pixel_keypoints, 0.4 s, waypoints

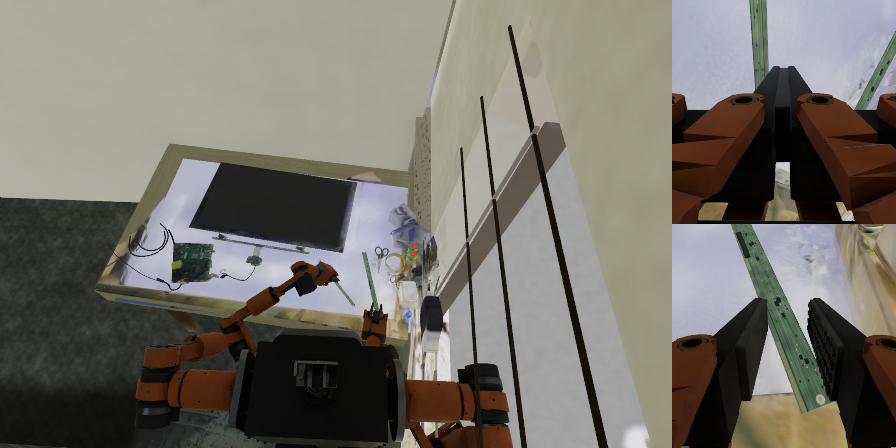R 161 328 1449, 16 -34 93, 98 16 -11, 25. L 0 222 1478, 37 26 89, 72 -69 -10, 0. Camera 1408, 0 -55 -84

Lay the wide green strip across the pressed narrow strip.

R535652498528625498539625501 L488576499502580499498585499
